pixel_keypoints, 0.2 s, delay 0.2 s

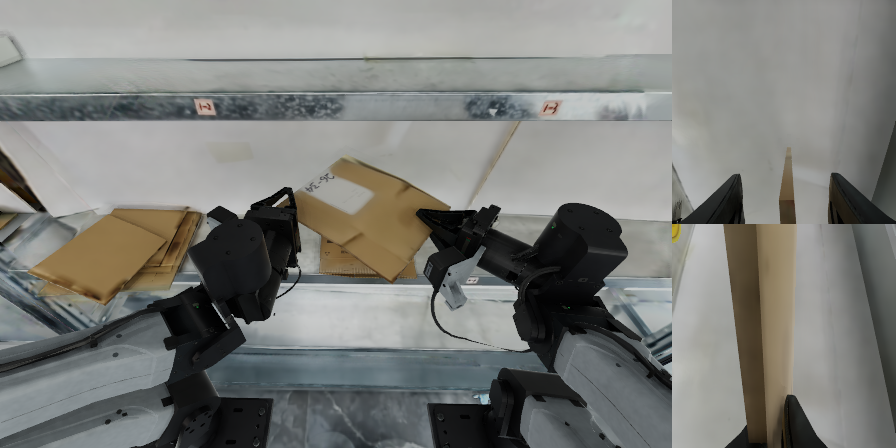R 138 -9 452, -75 -45 48, -2 -71 -70, 6. L -81 -32 479, 13 -69 71, 1 -72 -70, 43. Camera 547, -1 -71 -70

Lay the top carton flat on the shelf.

R674555504594502503597489513 L404571472427457472434504481
